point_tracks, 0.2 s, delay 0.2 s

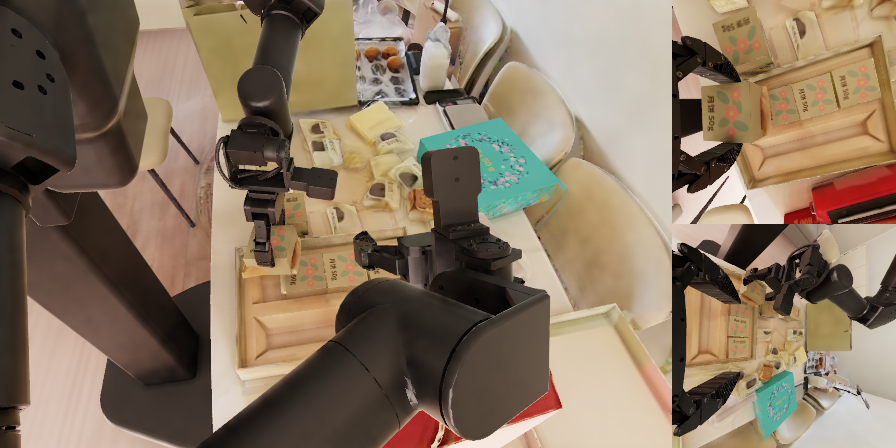R 93 11 593, -15 -22 96, 98 -14 13, 104. L -125 46 829, 0 68 73, -10 73 -68, 86. Camera 838, 0 -60 -80
0: (432.7, 256.3, 0.477)
1: (358.6, 238.2, 0.585)
2: (442.1, 225.5, 0.601)
10: (266.2, 203.9, 0.741)
11: (267.7, 268.1, 0.793)
12: (278.7, 227.5, 0.864)

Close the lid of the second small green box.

0: (432.6, 256.2, 0.477)
1: (358.7, 238.2, 0.585)
2: (441.7, 225.5, 0.600)
10: (262.0, 218.3, 0.746)
11: (263.2, 278.2, 0.805)
12: (267.6, 237.2, 0.870)
